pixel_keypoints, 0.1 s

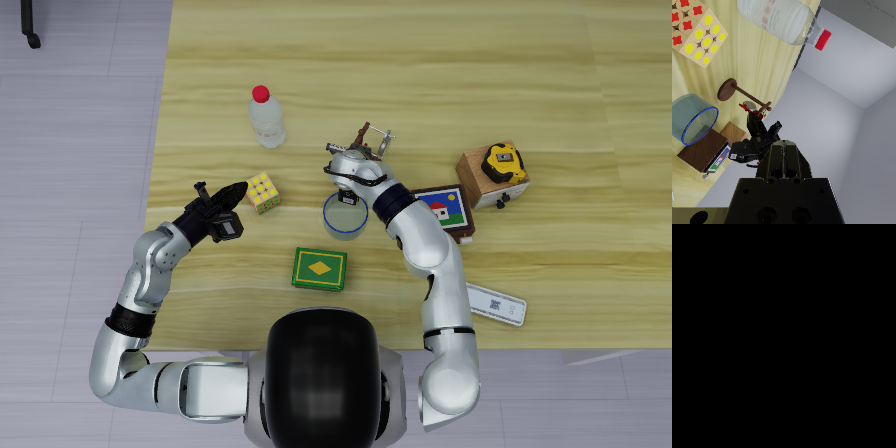R 48 -121 980, 15 -21 97, 96 27 -9, 5. L -152 -60 856, 62 -60 50, -23 -75 -62, 0. Camera 975, 2 -35 -94

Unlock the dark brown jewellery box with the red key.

R521414493523402494533406494 L351513500405438500409453500
